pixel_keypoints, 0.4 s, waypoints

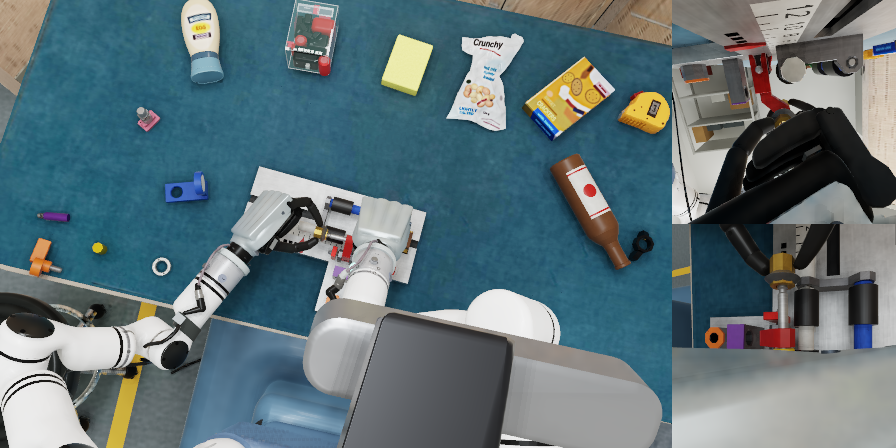R 49 35 1050, -40 32 86, 26 -86 44, 15, tips -30 86 132, -34 116 131, -30 80 72, -46 83 67, -64 89 60. L -31 14 1053, 96 25 13, 24 -97 6, 17, tips 33 84 132, 38 117 130, 32 81 71, 49 85 65, 65 90 57. Camera 1125, 0 -19 -98

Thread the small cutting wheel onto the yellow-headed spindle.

R563497500527539503530524497t500500500i500500500 L416487499487505498484522499t500500500i500500500r500500500
